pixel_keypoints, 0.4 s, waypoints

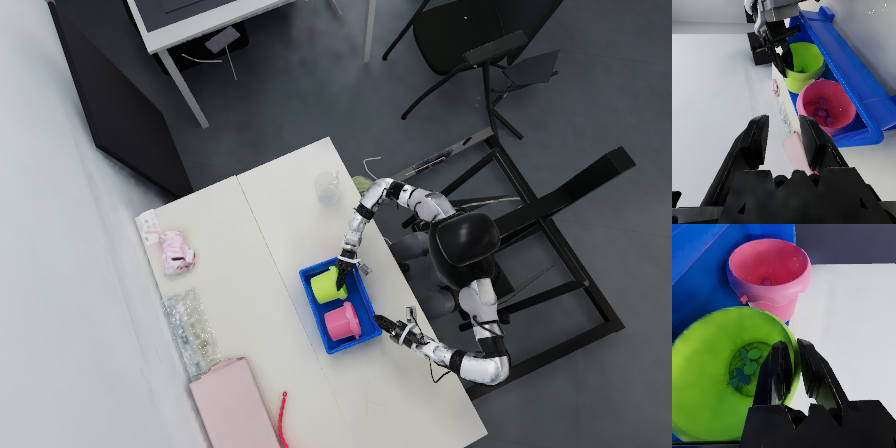R 9 210 1311, -27 96 -1, -3 -2 -100, 16. L 126 294 1220, -81 -41 42, 21 48 85, 32. Camera 1427, 0 -30 -95

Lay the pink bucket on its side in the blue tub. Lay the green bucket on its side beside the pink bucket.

R512543500503593506502597493 L575673500542646503540637497
